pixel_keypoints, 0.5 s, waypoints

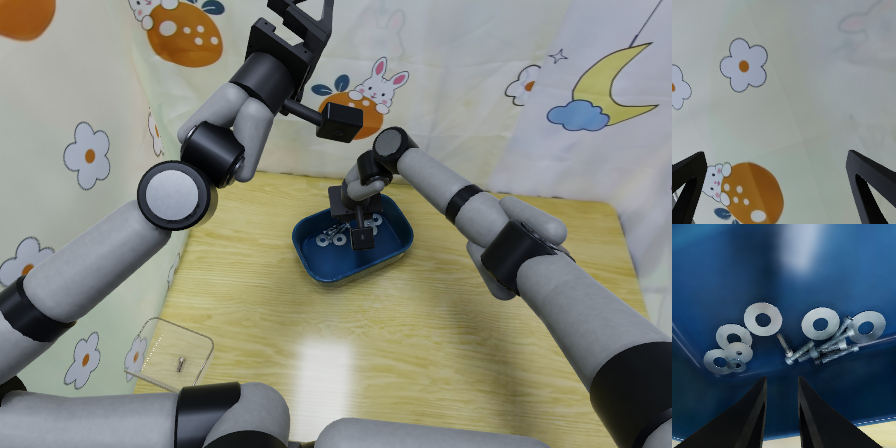R 37 -13 907, -1 43 90, -99 11 -7, 19. L -27 -228 479, 46 -79 40, -32 27 91, 89. Camera 830, 0 -54 -84

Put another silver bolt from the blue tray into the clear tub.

R520473556523506552509510550 L421308500466247496491152504
